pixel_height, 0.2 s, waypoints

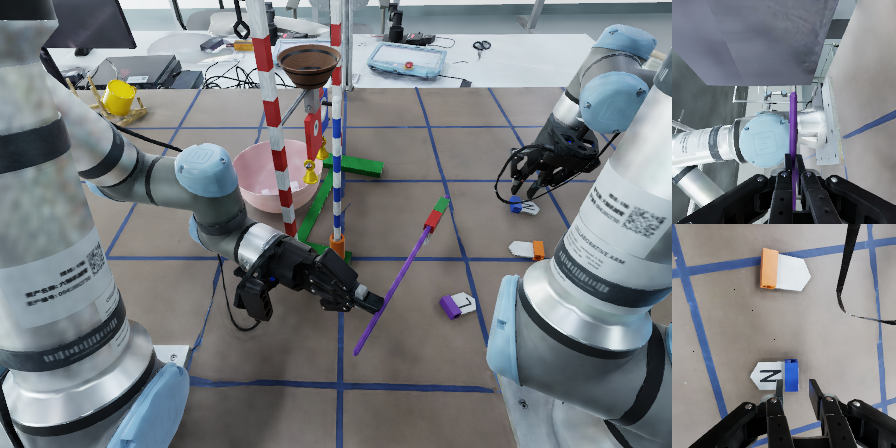R 396 528 587, -14 99 3, -97 -14 19, 31. L 45 445 263, 86 -1 -51, 0 100 0, 7. Camera 579, -1 73 68, 100 2 0

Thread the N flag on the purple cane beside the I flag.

R519200024500500500501 L373304133500500500493
